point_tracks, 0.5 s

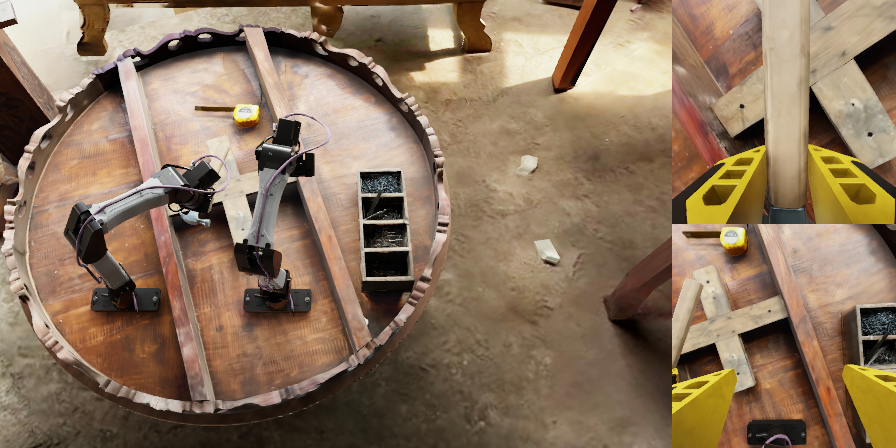R -133 -159 1598, -2 -2 100, 100 -1 2, 94. L -401 -65 1715, -2 8 100, 96 26 0, 31. Camera 1670, 0 -45 -89
0: (284.4, 162.2, 1.478)
1: (266.5, 165.9, 1.597)
2: (308.4, 165.7, 1.599)
10: (190.0, 196.5, 1.596)
11: (207.6, 204.2, 1.715)
12: (190.9, 199.6, 1.716)

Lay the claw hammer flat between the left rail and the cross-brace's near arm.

0: (284.3, 162.2, 1.478)
1: (266.5, 165.9, 1.597)
2: (308.4, 165.7, 1.599)
10: (205.0, 245.5, 1.528)
11: (209.2, 245.4, 1.648)
12: (202.1, 247.0, 1.644)
